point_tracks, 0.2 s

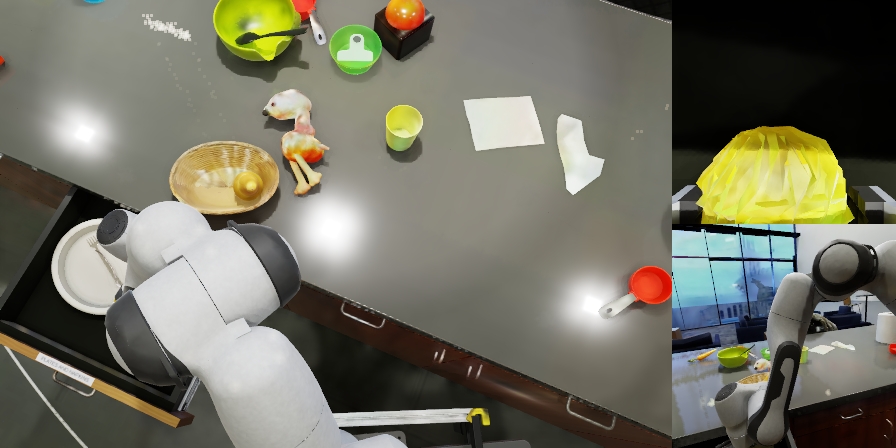R -344 107 1131, 19 36 91, 94 21 -28, 77. Camera 1004, 0 -31 -95
0: (158.9, 254.8, 1.022)
1: (168.1, 265.9, 1.145)
2: (204.1, 276.0, 1.118)

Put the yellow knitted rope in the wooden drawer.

0: (156.1, 252.7, 1.008)
1: (165.5, 264.2, 1.132)
2: (202.4, 274.4, 1.104)
